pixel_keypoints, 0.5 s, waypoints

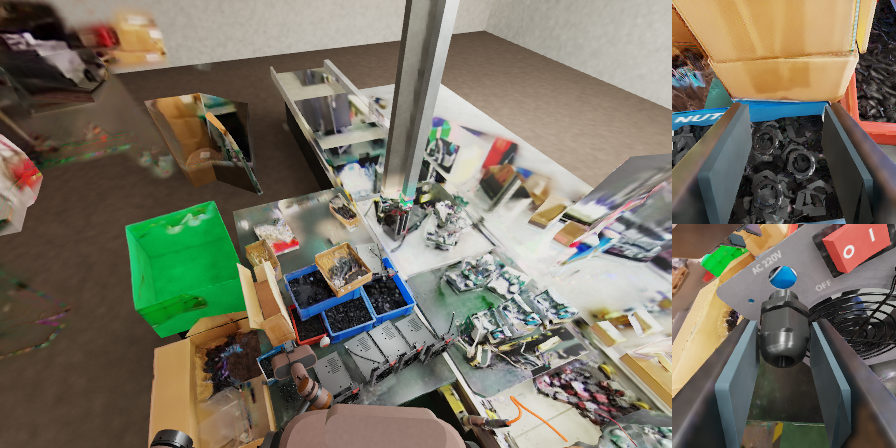R 53 603 1040, -66 -16 74, 72 13 68, 23. L -184 472 1220, -32 -2 95, 91 -27 30, 33. Camera 1315, 0 -70 -71

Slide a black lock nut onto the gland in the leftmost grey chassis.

R545812503514779506520775499 L451703521451684518440691521
